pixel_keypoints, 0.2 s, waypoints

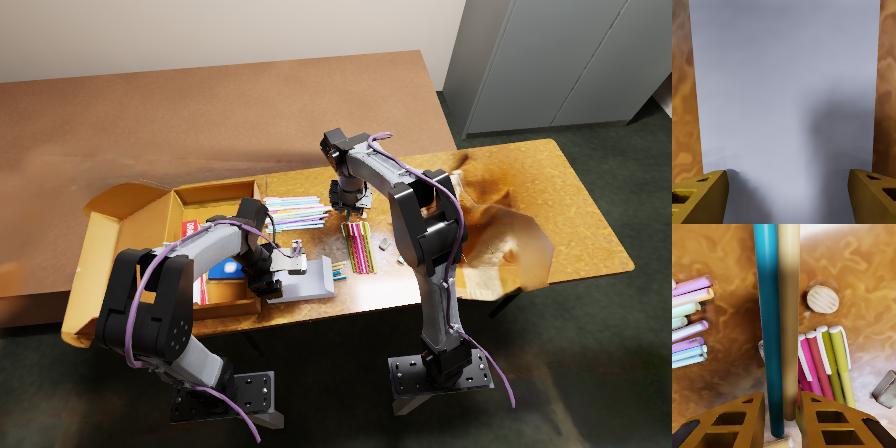R 36 -33 934, 2 45 89, 99 14 -9, 14. L -136 130 882, 33 48 81, 9 84 -54, 60. Camera 854, -2 -53 -85

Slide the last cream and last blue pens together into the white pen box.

R509464495507497498517501494 L418552501443608499443558504
